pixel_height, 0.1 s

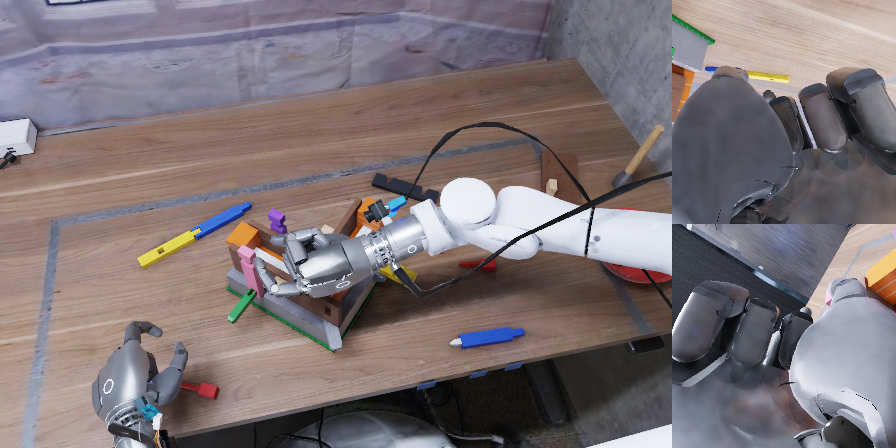R -100 672 409, -86 12 49, 50 7 86, 31, tips -32 -137 248, -30 -178 250, -8 -135 151, 11 -139 143, 32 -146 135. L -262 790 317, 22 69 68, -88 -16 45, 26, tips -21 150 239, -20 183 240, 0 141 147, 18 144 139, 35 150 128. Camera 883, 0 83 56, 100 0 0

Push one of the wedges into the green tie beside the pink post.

R268252213500499500503t500499500i500501500m500500500 L169340093500500500499i500500500r500500500
